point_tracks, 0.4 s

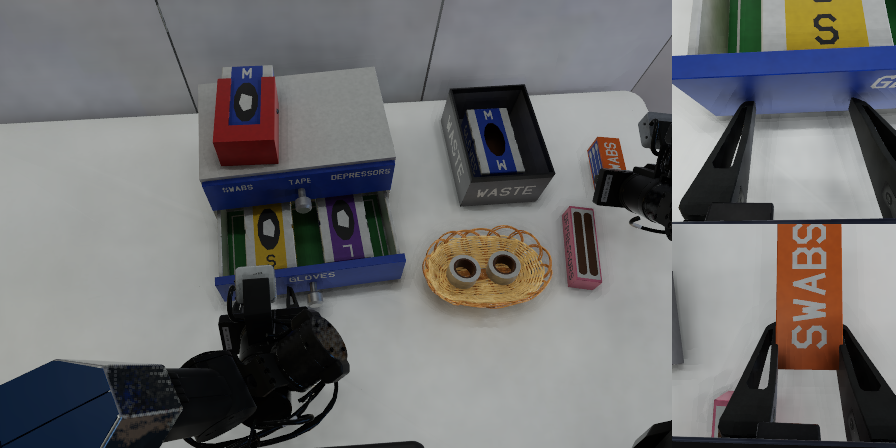R 421 -67 756, 6 -27 96, 100 9 -3, 34. L -94 100 677, -11 -45 89, 99 -9 7, 61. Camera 686, 0 -47 -88
0: (656.7, 197.9, 0.641)
1: (594.5, 178.7, 0.757)
2: (630.3, 181.9, 0.755)
10: (264.8, 357.7, 0.571)
11: (296.3, 294.1, 0.680)
12: (237.0, 300.1, 0.674)

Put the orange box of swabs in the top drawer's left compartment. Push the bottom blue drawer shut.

0: (661.8, 191.8, 0.596)
1: (590.5, 169.6, 0.708)
2: (619.1, 172.2, 0.712)
10: (262.1, 317.0, 0.593)
11: (292.1, 260.9, 0.702)
12: (235.4, 267.4, 0.696)
